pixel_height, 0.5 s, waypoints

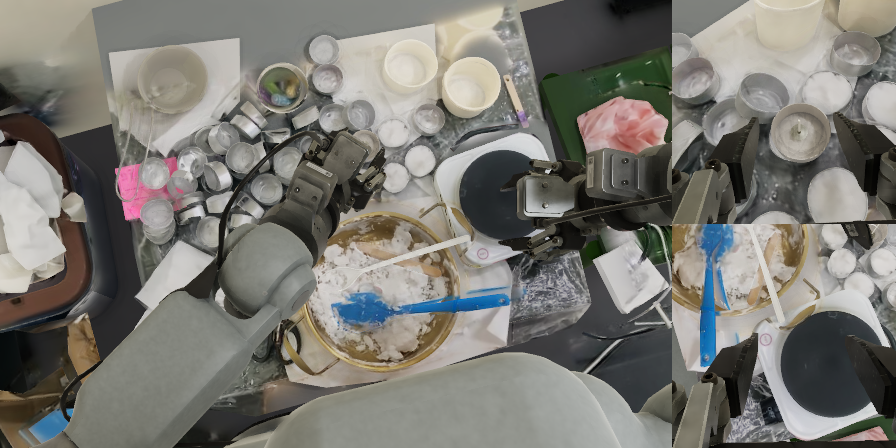R 190 1142 187, -48 88 4, 2 -3 100, 60. L 33 1257 296, 34 72 60, 87 0 -49, 48. Camera 1289, 0 99 15, 100 0 0

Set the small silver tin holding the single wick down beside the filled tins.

R507216148500500500501 L347159098504500498501
